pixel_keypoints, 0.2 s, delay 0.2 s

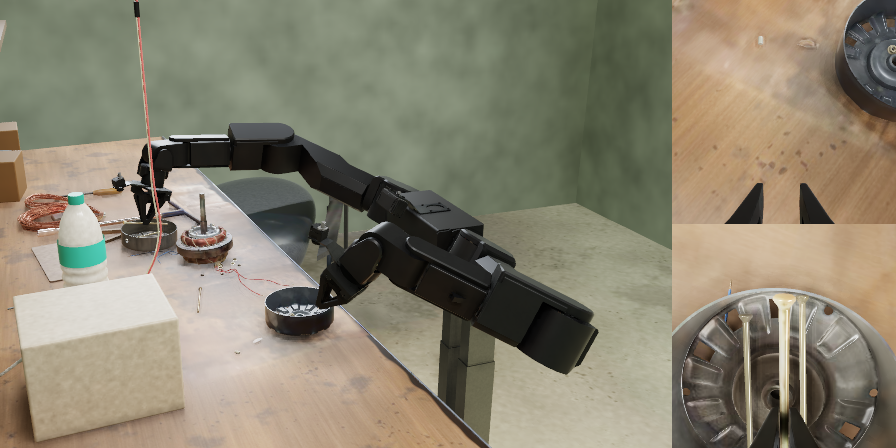R -483 -10 2008, -22 96 16, -64 -27 72, 5. L -20 136 1402, -55 61 57, 51 -29 81, 18. Base. Camera 750, 0 -94 -34

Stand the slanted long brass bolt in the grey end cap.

R321438504316508502310502507 L528555500496608502482621499 B500500500
